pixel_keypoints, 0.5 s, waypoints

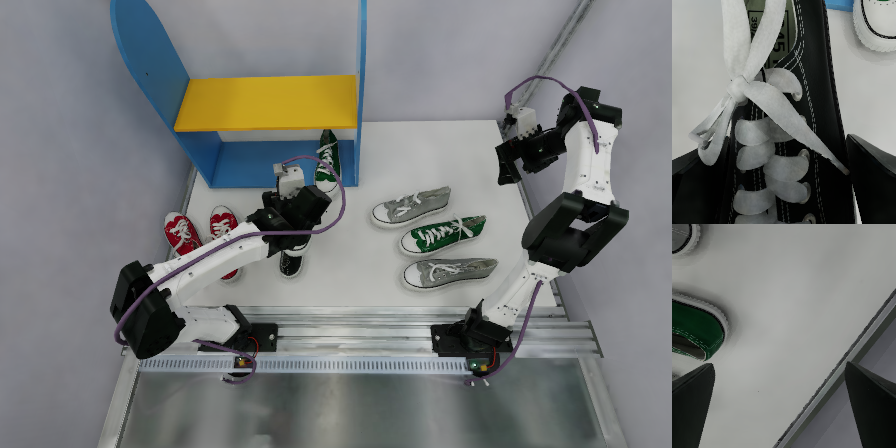R 477 -140 819, -21 7 98, 87 -45 22, 85. L -115 -35 806, -20 -46 87, 98 -17 14, 76. Camera 859, -3 -47 -88

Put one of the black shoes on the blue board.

R716404500660436499691410501 L413489608433452575414452593
